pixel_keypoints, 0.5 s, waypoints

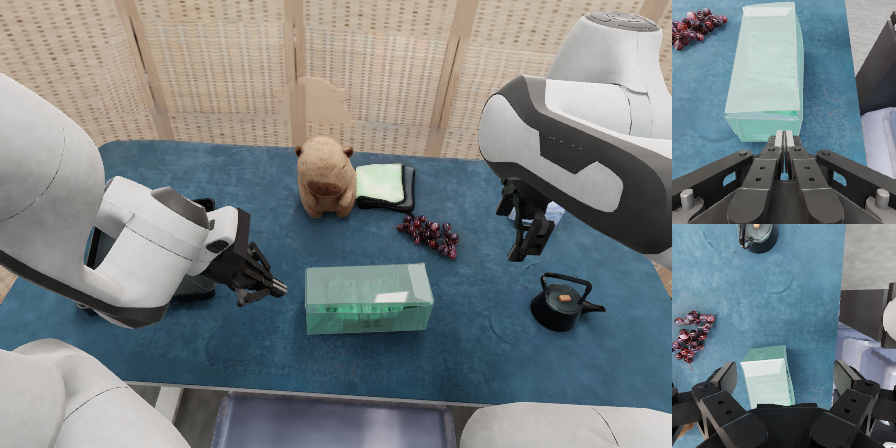R 265 14 695, -5 66 75, -5 75 -66, 85. L -108 116 819, 66 47 59, 6 75 -66, 1. Camera 832, 3 -66 -75

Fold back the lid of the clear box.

L391558508445602509445591504
